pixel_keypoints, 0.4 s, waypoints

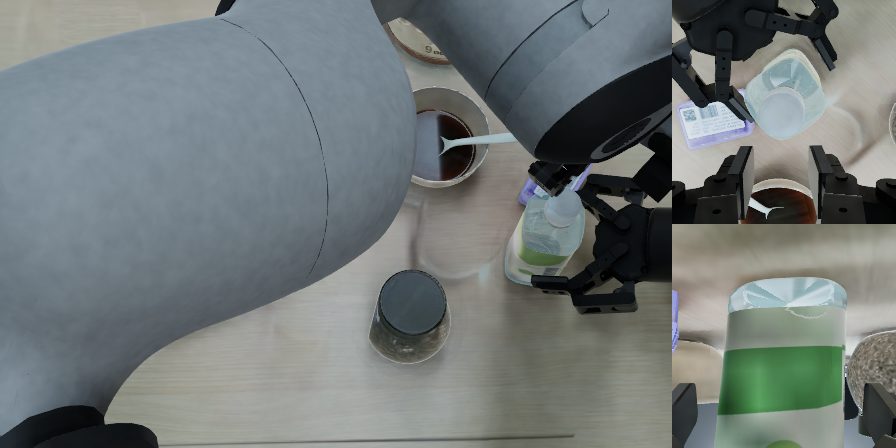R 219 18 883, -89 -2 46, -21 91 -36, 85. L 208 -51 750, 0 34 94, -72 66 -24, 30. Camera 893, 0 -34 -94

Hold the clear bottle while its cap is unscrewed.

R827532500709484491702569507 L770332514701467507758382516
